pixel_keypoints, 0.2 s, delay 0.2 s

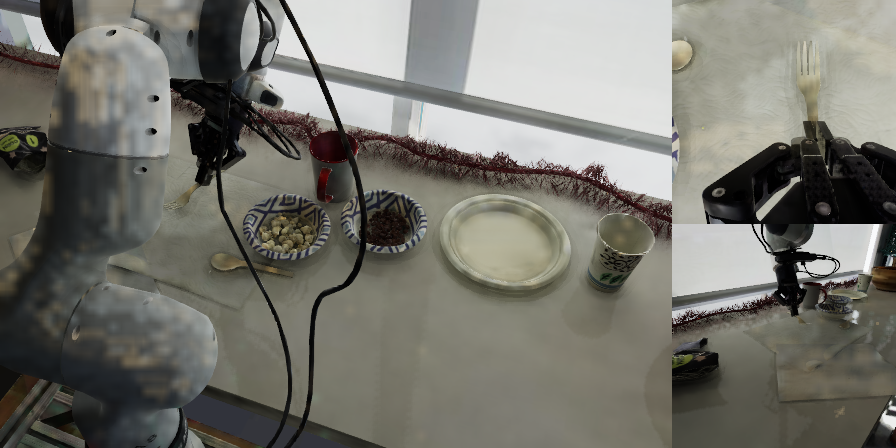R -243 -86 1260, -36 87 32, -76 -48 43, 8. Camera 912, 0 -68 -73

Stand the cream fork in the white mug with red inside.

R395274411400374440395367442
